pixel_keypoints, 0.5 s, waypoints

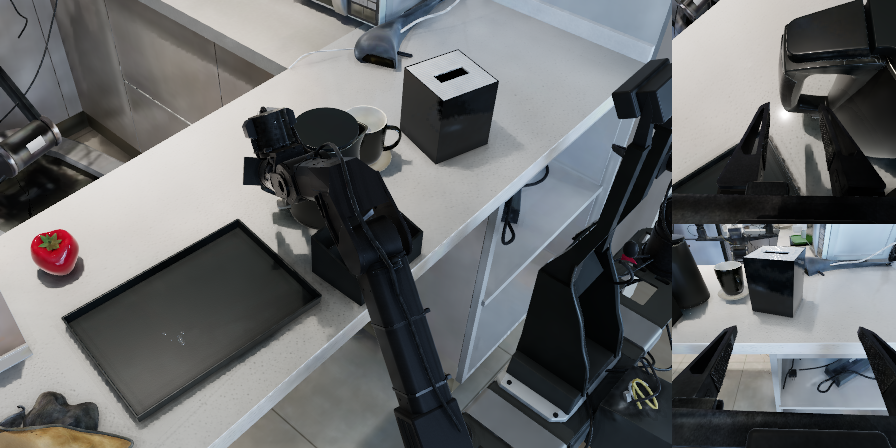R 507 -150 1271, -73 -45 51, 68 -48 55, 101. L -115 -94 1277, -24 -13 96, 97 3 25, 40. Camera 972, 0 -70 -71

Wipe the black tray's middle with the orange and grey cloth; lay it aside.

R859412500778392500811348500 L437451439441443445404445442
